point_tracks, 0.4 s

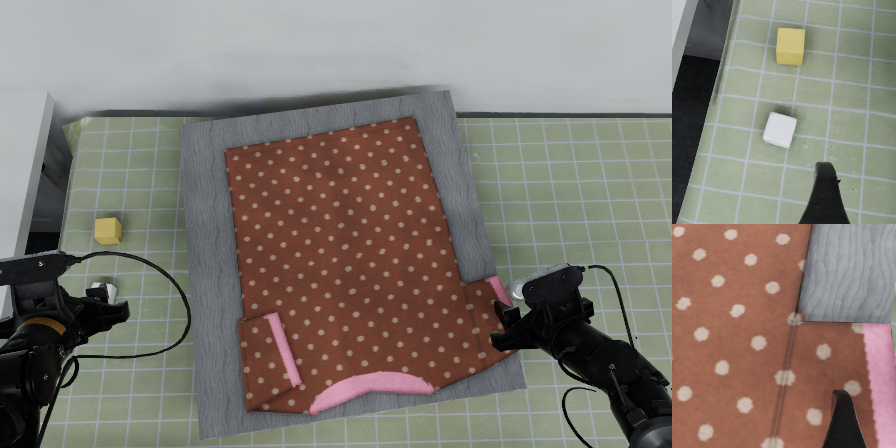R 253 113 886, -29 -23 93, 93 -29 22, 43. L -321 92 793, -8 -25 97, 99 -13 5, 44. Camera 1005, 0 -38 -93
0: (569.7, 337.4, 0.774)
1: (495.8, 311.1, 0.879)
2: (534.6, 296.9, 0.893)
10: (47.3, 336.3, 0.678)
11: (107.7, 293.1, 0.795)
12: (56.6, 299.7, 0.792)

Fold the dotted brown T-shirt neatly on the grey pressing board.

0: (568.3, 332.9, 0.786)
1: (495.4, 308.1, 0.890)
2: (534.1, 293.6, 0.904)
10: (47.2, 336.3, 0.678)
11: (107.8, 293.0, 0.795)
12: (56.6, 299.7, 0.792)
